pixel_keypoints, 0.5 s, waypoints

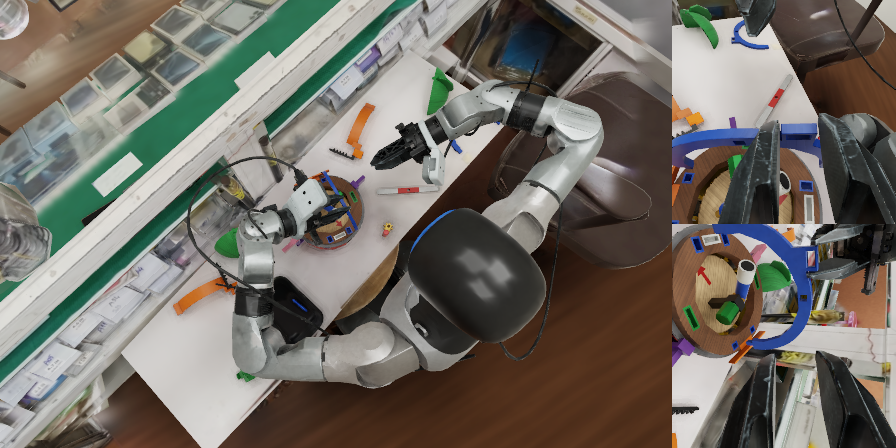R 78 -111 757, -83 46 33, -46 -20 -87, 20. L 11 -36 750, 83 -30 48, 47 83 -30, 19. Camera 919, 0 -24 -97

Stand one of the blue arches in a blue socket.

R609339546557400526549380551 L454497520509481540504468530
